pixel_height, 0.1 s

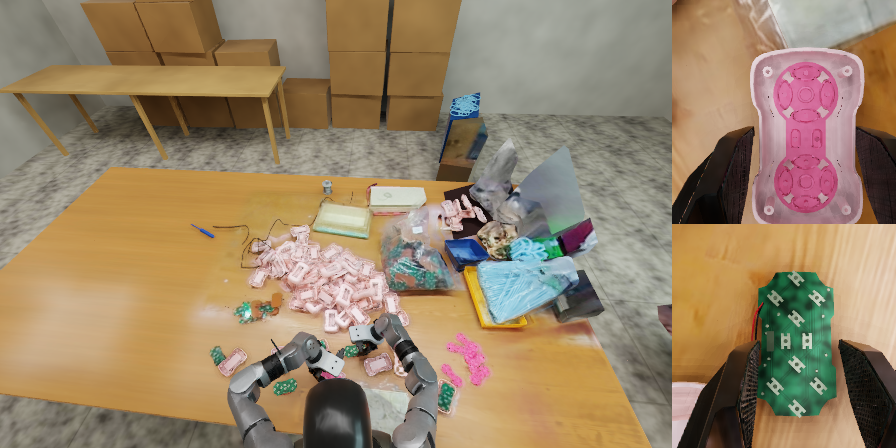R 38 1020 386, -57 81 -12, -17 2 98, 39. L -47 990 293, 39 89 -22, -49 0 -87, 48. Camera 1036, -2 72 69, 100 3 0

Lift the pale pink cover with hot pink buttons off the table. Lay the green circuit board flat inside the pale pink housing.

R356346037503499502461 L332374062495494488457
